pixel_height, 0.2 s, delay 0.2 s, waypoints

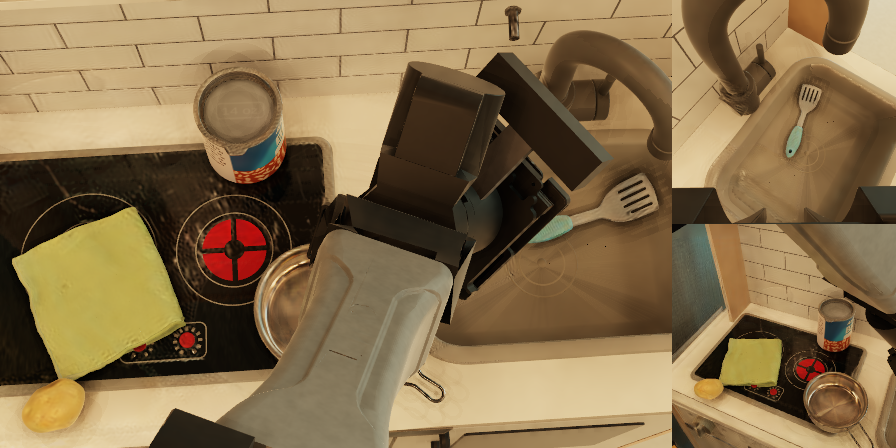R 100 756 221, 50 78 38, 63 -2 -78, 32. Camera 811, 0 96 29, 100 0 0

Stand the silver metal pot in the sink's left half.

R455283078484452516502
